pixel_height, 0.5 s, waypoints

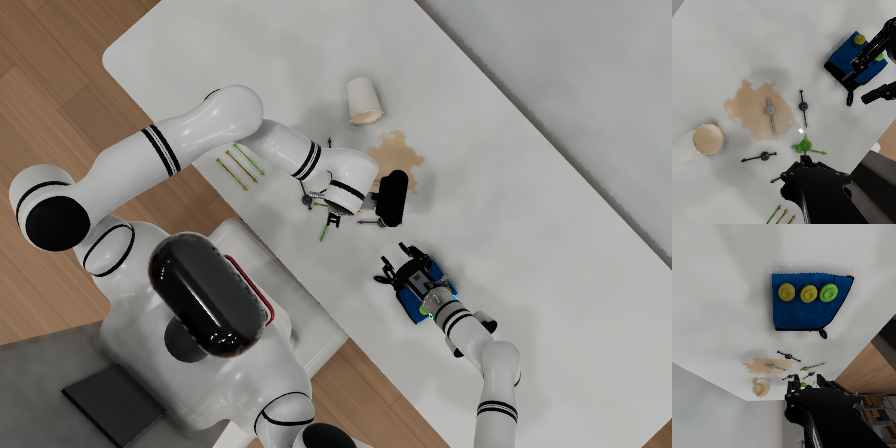R 115 1221 17, -45 69 57, -79 -1 -61, 37. L -6 1250 117, -7 100 -1, -18 -2 -98, 2. Camera 1321, 0 100 7, 100 0 0

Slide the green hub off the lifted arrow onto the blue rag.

R355220095508487505499 L333199072503570499498
